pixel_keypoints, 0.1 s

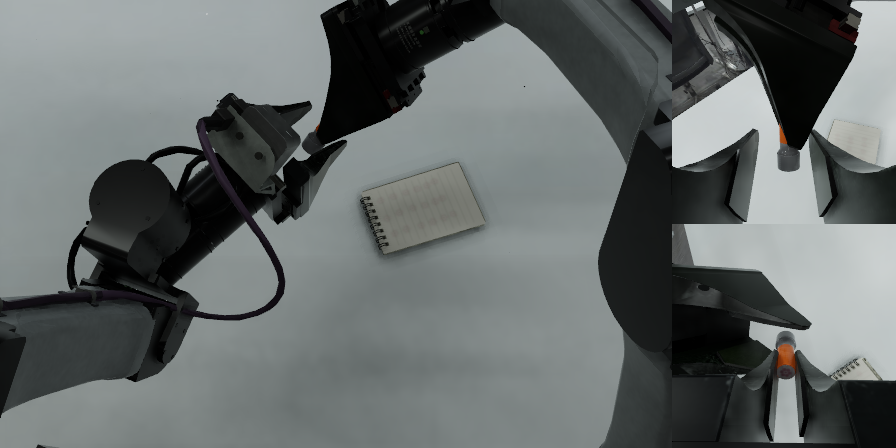R -5 -93 626, -80 34 49, 33 -43 84, 14. L -17 -89 629, 72 -66 21, 69 72 -12, 45. Camera 702, -2 -41 -91

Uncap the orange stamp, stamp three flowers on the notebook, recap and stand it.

R622249501503340511510330493 L372502502496421509447342512
